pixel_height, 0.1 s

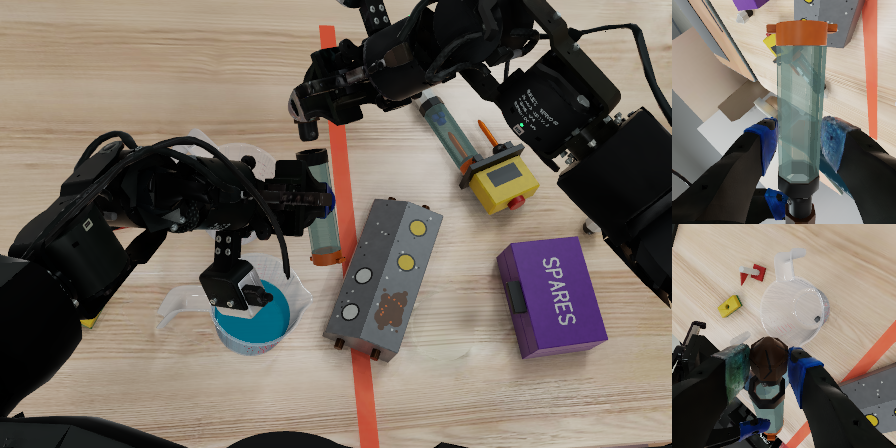R 92 641 387, -54 84 7, 74 42 53, 22. L 107 685 315, 76 59 28, -65 70 29, 27. Camera 865, 17 91 39, 98 -18 0

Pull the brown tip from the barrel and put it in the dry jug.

R306105225500500501478 L315201180500500500473
